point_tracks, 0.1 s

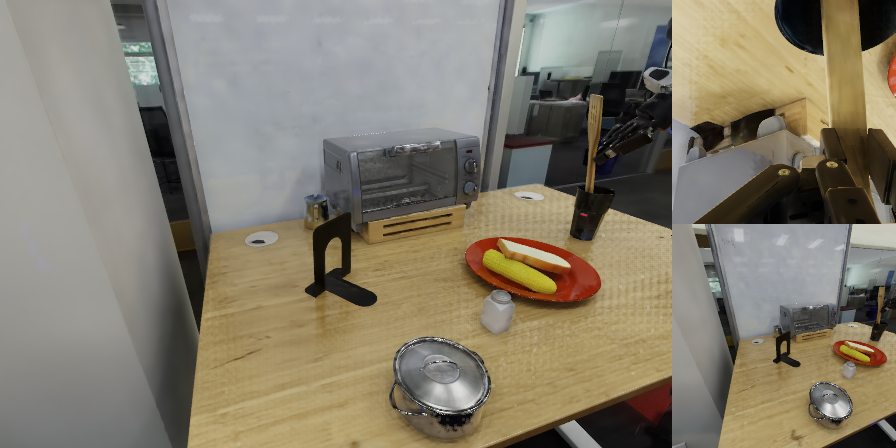R 633 -159 794, -61 64 48, -28 39 -88, 20. Camera 414, -3 -91 -42
0: (651.5, 118.8, 0.737)
1: (595.2, 156.4, 0.812)
2: (602.2, 160.0, 0.776)

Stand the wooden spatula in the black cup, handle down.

0: (646.5, 132.0, 0.747)
1: (592.9, 168.8, 0.816)
2: (596.1, 170.9, 0.798)
